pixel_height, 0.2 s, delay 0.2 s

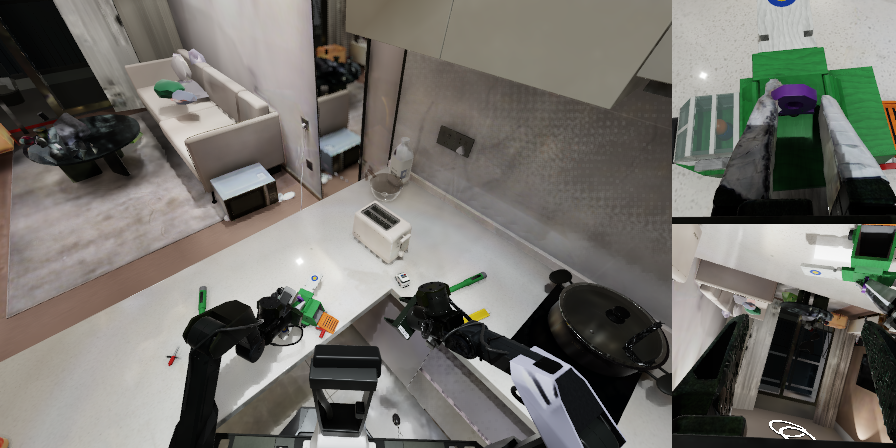R 159 720 372, -43 67 61, -68 21 -71, 65. L -130 868 477, 40 47 79, 87 7 -48, 26. Camera 966, 0 72 70, 100 0 0

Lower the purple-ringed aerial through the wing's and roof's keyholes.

R395309246500500500499 L296301097499552501489
